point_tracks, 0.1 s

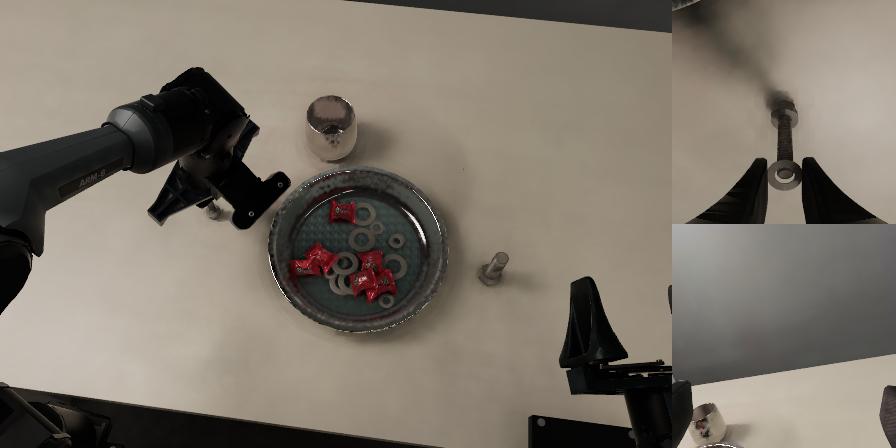R 261 62 514, -7 -92 38, 95 6 31, 100. L -165 -43 757, -20 27 94, -64 69 -34, 18. Camera 741, 0 -42 -91
0: (676.7, 442.6, 0.468)
1: (580.0, 294.4, 0.495)
2: (689.0, 297.0, 0.533)
10: (206.5, 154.9, 0.644)
11: (195.8, 200.7, 0.750)
12: (217.1, 180.6, 0.763)

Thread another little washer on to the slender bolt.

0: (676.7, 442.5, 0.468)
1: (580.0, 294.4, 0.495)
2: (689.2, 296.9, 0.533)
10: (208.0, 156.8, 0.647)
11: (198.5, 201.0, 0.754)
12: (216.4, 184.1, 0.765)
